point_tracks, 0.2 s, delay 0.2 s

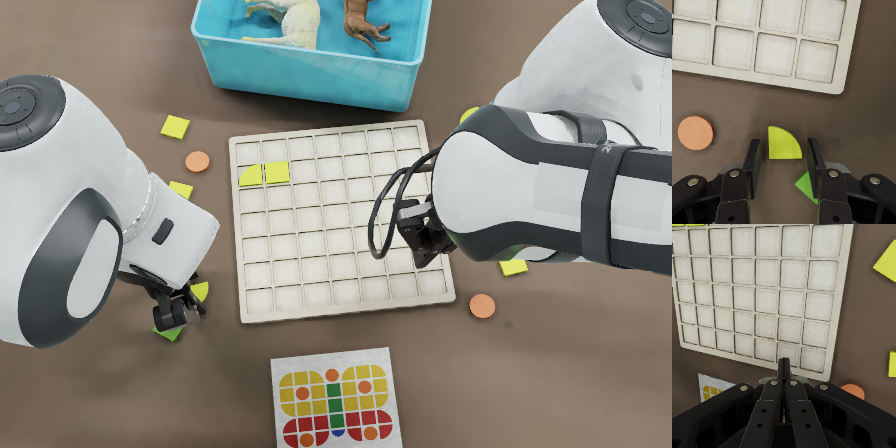R 84 29 886, -35 46 81, 92 2 39, 0. L -146 67 915, 19 42 89, 26 85 -45, 38. Camera 860, 0 -46 -89
0: (483.7, 192.7, 0.789)
1: (413.9, 254.0, 0.882)
2: (432.4, 254.1, 0.890)
10: (143.2, 244.0, 0.809)
11: (194.1, 318.0, 0.902)
12: (183.4, 266.6, 0.928)

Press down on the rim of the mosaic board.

0: (497.7, 232.9, 0.801)
1: (426.0, 288.0, 0.895)
2: (444.2, 289.1, 0.902)
10: (140.9, 249.6, 0.809)
11: (192.4, 321.8, 0.904)
12: (181.9, 270.3, 0.929)
